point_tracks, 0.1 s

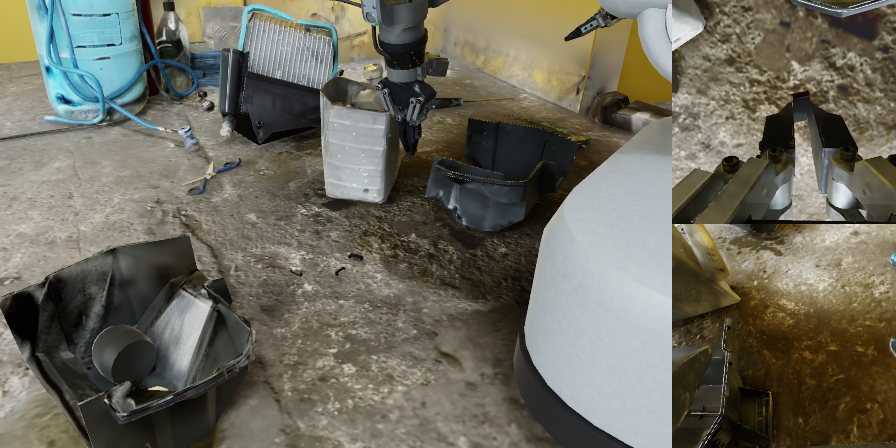R 448 -360 1148, -69 33 64, 51 -40 76, 101. L 118 -119 951, 13 76 63, 71 37 -60, 9. Camera 527, 0 -87 -48
0: (634.1, -0.4, 1.071)
1: (563.5, 41.1, 1.102)
2: (577.3, 30.7, 1.194)
10: (405.7, 79.2, 0.875)
11: (417.6, 151.3, 0.942)
12: (403.1, 145.7, 0.960)

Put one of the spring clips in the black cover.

0: (634.0, -0.3, 1.071)
1: (563.4, 41.1, 1.102)
2: (577.2, 30.8, 1.194)
10: (421.3, 73.2, 0.885)
11: (432.0, 141.0, 0.961)
12: (421.6, 137.6, 0.972)
